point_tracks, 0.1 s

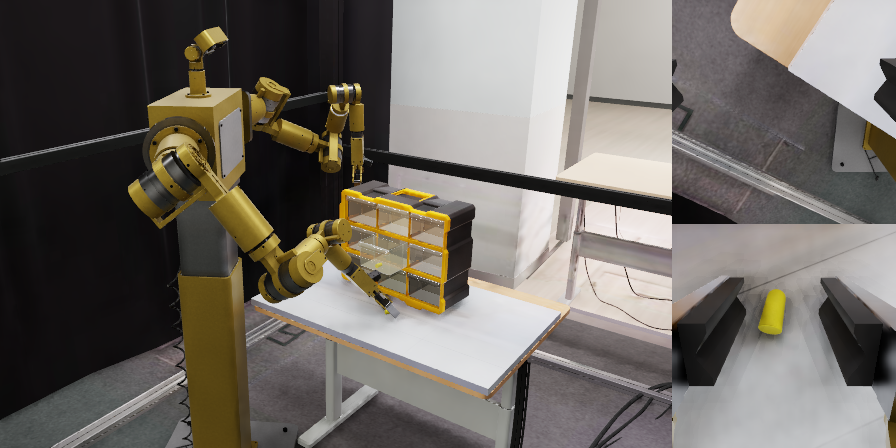R 159 251 1950, 56 59 58, 49 33 -81, 40. L 81 -94 2370, 3 95 32, -8 32 -94, 91. Camera 921, 0 -94 -34
0: (368.3, 287.3, 1.880)
1: (384.3, 304.6, 1.974)
2: (395.6, 313.4, 1.926)
10: (357.9, 165.3, 2.332)
11: (357.9, 202.4, 2.318)
12: (359.4, 193.6, 2.423)

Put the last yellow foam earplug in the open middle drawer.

0: (367.7, 287.4, 1.882)
1: (386.1, 305.5, 1.968)
2: (393.8, 311.8, 1.934)
10: (357.8, 165.3, 2.332)
11: (357.8, 202.4, 2.318)
12: (359.3, 193.6, 2.423)
